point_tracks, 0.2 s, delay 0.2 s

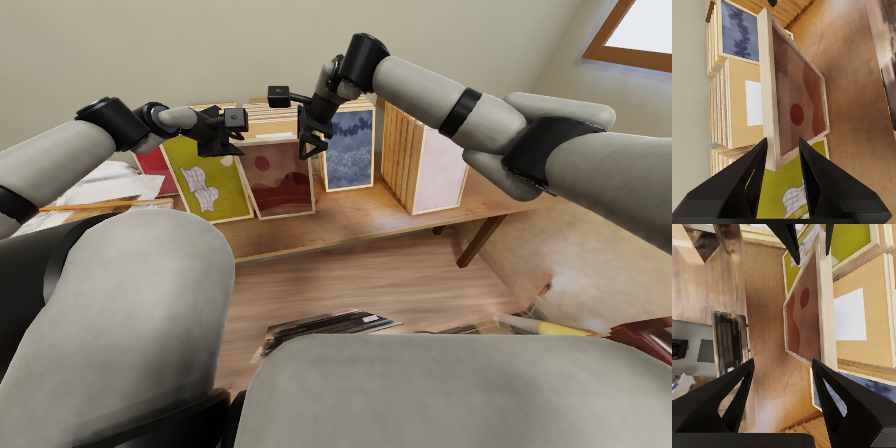R -84 -194 531, -51 48 71, -13 -86 49, 71. L -248 -202 552, 38 2 92, 7 100 -5, 38. Base. Camera 557, 0 -70 -71
0: (325.1, 102.7, 0.446)
1: (303.3, 158.8, 0.509)
2: (301.3, 133.6, 0.554)
10: (193.2, 124.7, 0.442)
11: (240.2, 156.8, 0.551)
12: (239.2, 134.8, 0.554)
base: (0.000, 0.000, 0.000)

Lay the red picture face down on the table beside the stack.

0: (323.8, 102.5, 0.445)
1: (302.1, 158.7, 0.508)
2: (300.2, 133.4, 0.553)
10: (190.3, 125.4, 0.440)
11: (237.6, 165.0, 0.547)
12: (236.5, 130.5, 0.555)
